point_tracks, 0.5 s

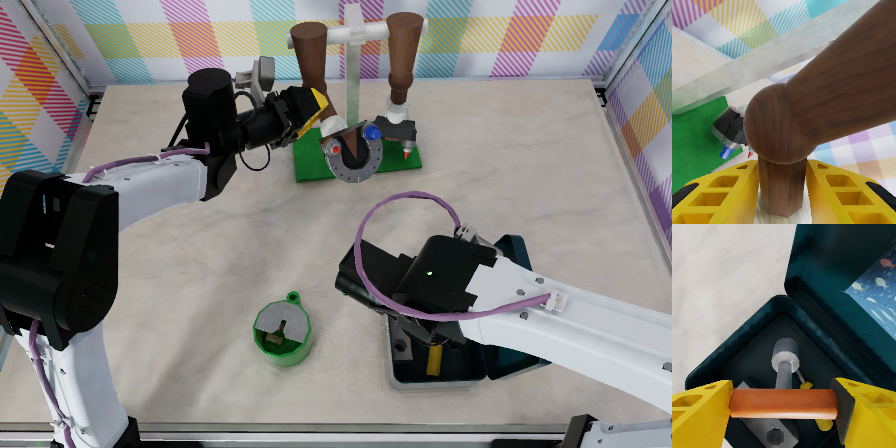R 150 104 607, 33 7 94, 77 56 -31, 64. L -30 -189 706, 84 -38 38, 31 -22 -92, 30. Camera 701, -2 -49 -87
0: (433.1, 307.4, 0.494)
1: (418.4, 280.1, 0.620)
2: (468.9, 317.0, 0.594)
10: (250.0, 130.1, 0.661)
11: (321.9, 100.4, 0.683)
12: (313.6, 114.7, 0.728)

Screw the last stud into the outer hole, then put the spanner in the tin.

0: (425.5, 312.3, 0.529)
1: (413.9, 284.6, 0.655)
2: (460.2, 318.9, 0.630)
10: (250.1, 130.1, 0.661)
11: (319.4, 104.9, 0.696)
12: (316.1, 110.7, 0.715)
